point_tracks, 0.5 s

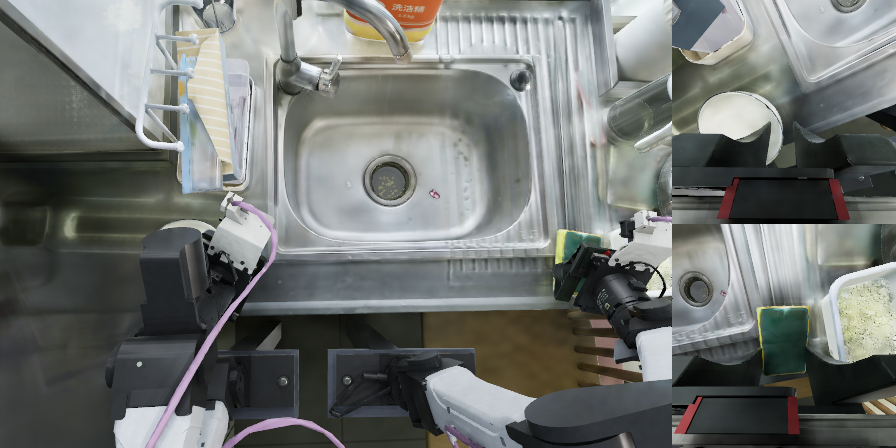R 386 75 701, 8 -51 86, 99 17 1, 61. L -157 72 642, 12 -36 93, 88 46 7, 35. Camera 698, 5 -13 -99
0: (612.6, 324.1, 0.598)
1: (553.1, 266.8, 0.701)
2: (603.2, 275.2, 0.701)
10: (194.2, 319.8, 0.531)
11: (245.1, 282.1, 0.644)
12: (211.3, 265.1, 0.640)

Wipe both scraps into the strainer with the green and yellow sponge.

0: (599.7, 316.3, 0.550)
1: (543.5, 257.9, 0.654)
2: (589.7, 265.0, 0.652)
10: (168.4, 328.7, 0.469)
11: (233.1, 276.6, 0.577)
12: (185.3, 256.3, 0.571)
